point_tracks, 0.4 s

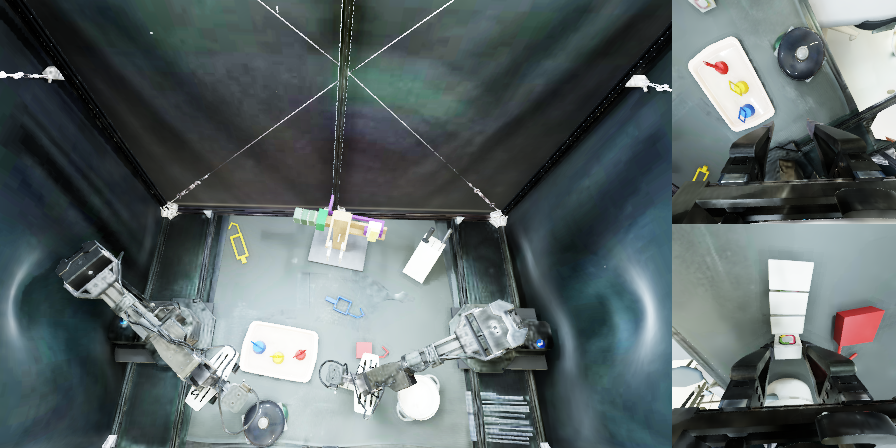R 88 475 1110, -3 44 90, 21 -88 44, 36. L -284 415 992, 15 53 83, -55 75 -38, 50. Camera 1227, 3 -44 -90
0: (370.3, 383.2, 1.003)
1: (364.2, 396.0, 1.098)
2: (367.5, 375.7, 1.123)
10: (208.0, 372.7, 0.892)
11: (218.9, 394.3, 0.979)
12: (236.2, 370.2, 1.005)

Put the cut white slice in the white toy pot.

0: (369.9, 382.9, 1.000)
1: (364.0, 394.7, 1.097)
2: (367.1, 376.5, 1.119)
10: (208.0, 372.6, 0.892)
11: (218.8, 394.3, 0.979)
12: (236.3, 370.2, 1.006)
